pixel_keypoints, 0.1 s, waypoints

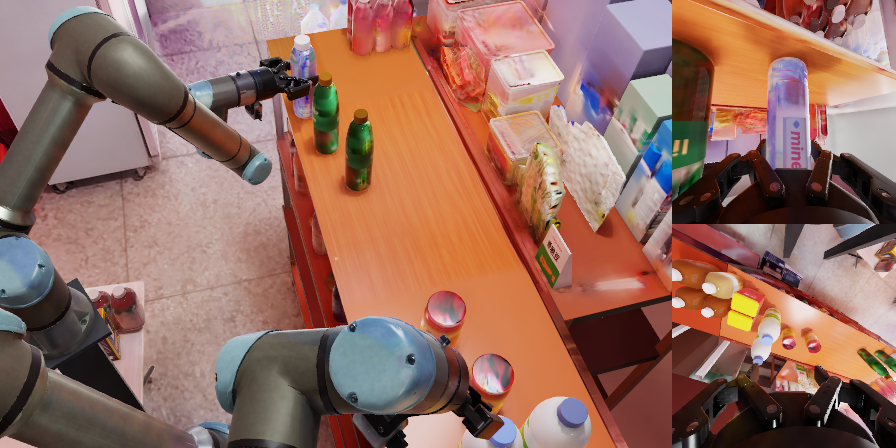R 148 192 771, 37 27 89, -62 -64 45, 88. L -69 -375 1559, 78 -34 52, -60 -64 48, 71. Camera 1539, 0 -59 -80

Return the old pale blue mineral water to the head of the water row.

L432287498467264492478279504
